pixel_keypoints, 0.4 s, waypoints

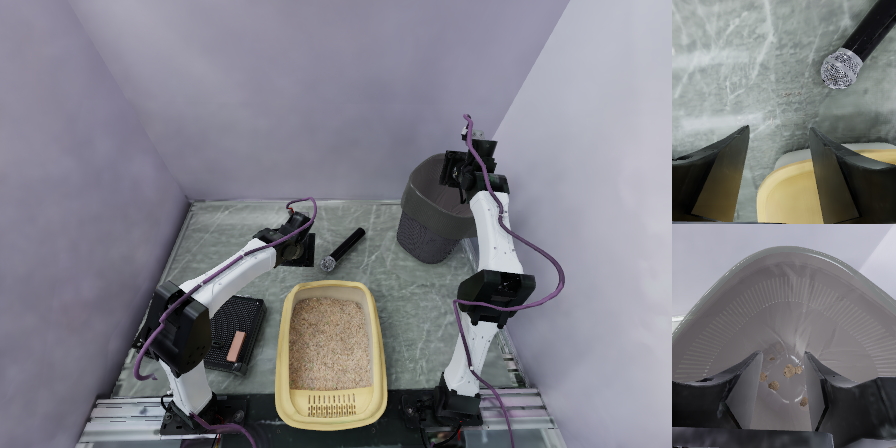R 361 -152 845, 10 -39 91, 99 11 -6, 43. L -117 116 844, 4 11 99, 100 3 -5, 59. Camera 858, 3 -63 -78

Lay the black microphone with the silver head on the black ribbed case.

R629433453608411450626413451 L471541554493545537473537550
